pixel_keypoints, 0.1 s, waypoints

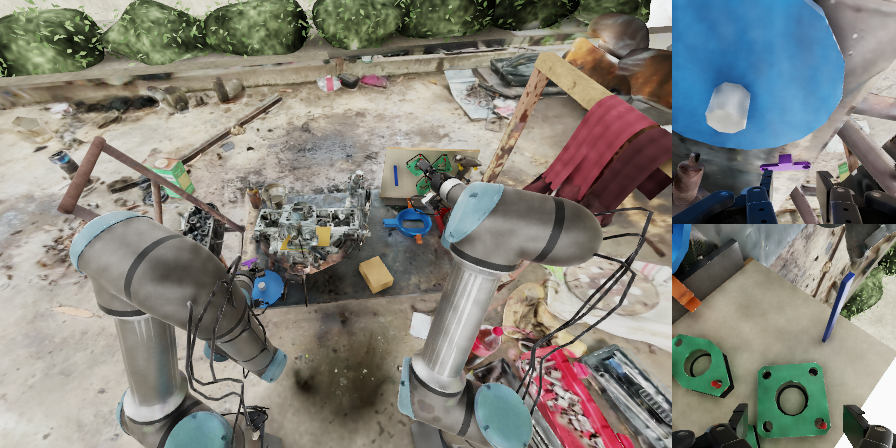R 325 -198 1065, -22 -50 84, -67 -55 -50, 79. L -314 161 1009, -20 -14 97, -96 24 -17, 39. Camera 924, -2 -63 -77

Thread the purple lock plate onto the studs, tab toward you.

R604438500593432498582408503 L408584507404571507418565505
